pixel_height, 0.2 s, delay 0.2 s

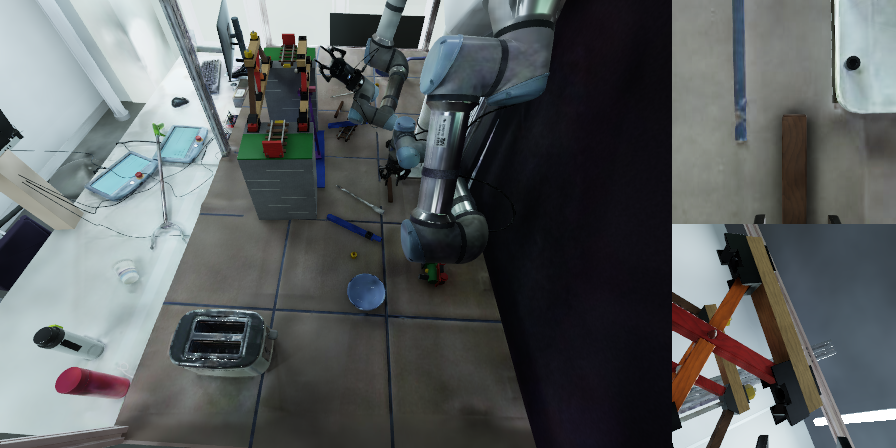R -61 567 1223, -77 -62 -14, 54 -76 36, 48. L 262 967 897, 0 100 -1, 100 0 -6, 44. Camera 1019, 1 82 57, 100 -1 0

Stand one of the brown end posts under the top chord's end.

R319054452500500500501 L390187023500500500501
